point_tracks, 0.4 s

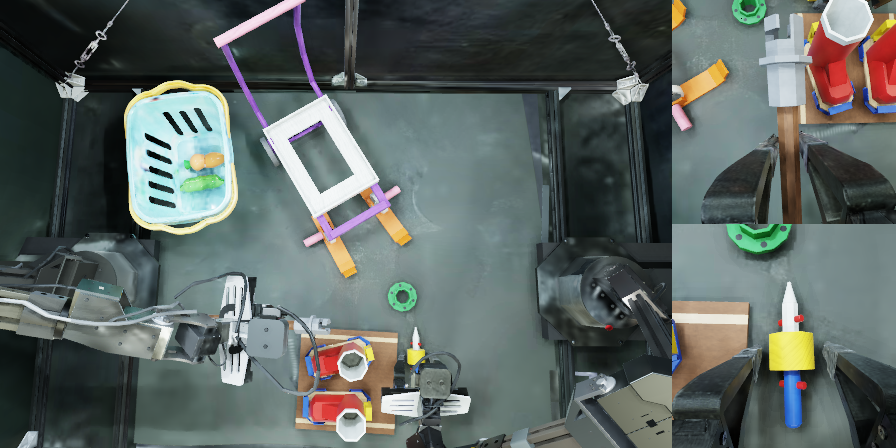R 156 260 819, 2 -56 83, 100 1 -2, 46. L -92 162 680, 61 12 78, -2 99 -15, 12. Camera 866, -1 -15 -99
0: (426.7, 416.3, 0.719)
1: (399.7, 358.2, 0.819)
2: (434.0, 358.6, 0.818)
10: (216.5, 329.8, 0.587)
11: (278.4, 334.7, 0.678)
12: (279.1, 314.5, 0.683)

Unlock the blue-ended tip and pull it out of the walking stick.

0: (429.4, 430.4, 0.683)
1: (401.2, 368.1, 0.784)
2: (437.5, 369.6, 0.783)
10: (216.6, 329.8, 0.587)
11: (278.6, 331.0, 0.679)
12: (279.0, 318.3, 0.682)
